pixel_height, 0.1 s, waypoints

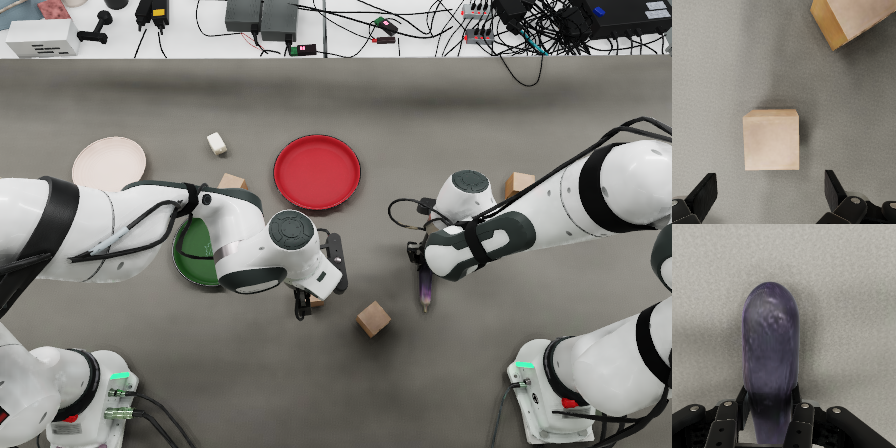R 259 1031 322, -4 98 -18, 98 0 -18, 36. L -59 948 246, 0 100 0, 16 0 -99, 89. Camera 1053, 2 92 39, 100 -2 0

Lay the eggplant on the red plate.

R427268022500500500464 L302287106500499500500
